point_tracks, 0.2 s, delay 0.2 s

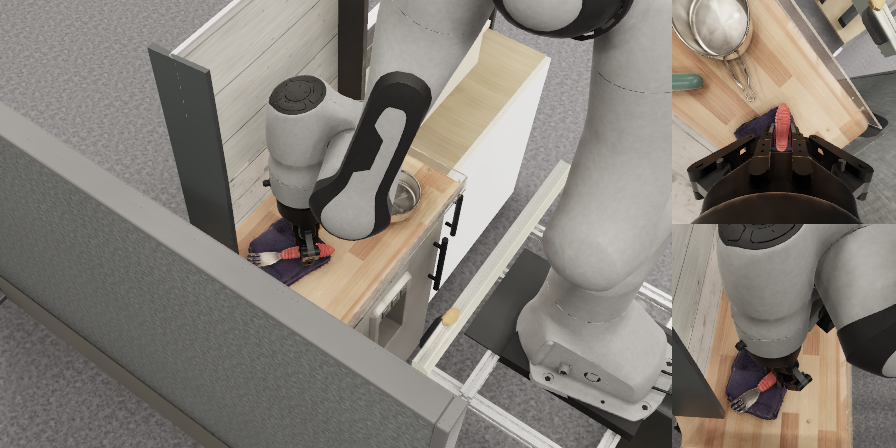R -46 37 1281, 0 59 81, 18 79 -58, 21. Camera 1109, 0 -57 -82
0: (303.2, 199.7, 1.184)
1: (303.6, 237.2, 1.293)
2: (308.0, 259.2, 1.269)

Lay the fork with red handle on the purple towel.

0: (301.8, 200.3, 1.184)
1: (303.4, 241.8, 1.288)
2: (305.5, 252.8, 1.277)
